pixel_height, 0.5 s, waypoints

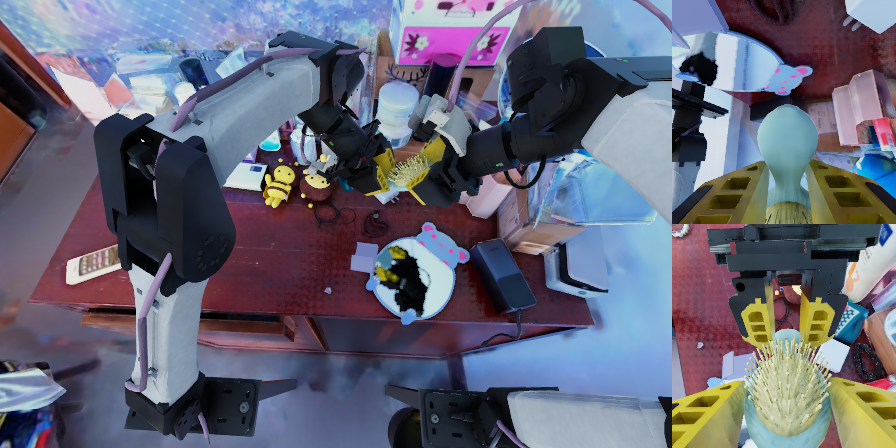R 123 357 278, -64 73 26, 38 1 93, 54. L 79 404 297, 67 68 -30, 39 2 92, 24. Camera 556, -2 88 47, 100 2 0

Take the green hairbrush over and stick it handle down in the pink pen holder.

R420176193498502498492 L385180151501499500532
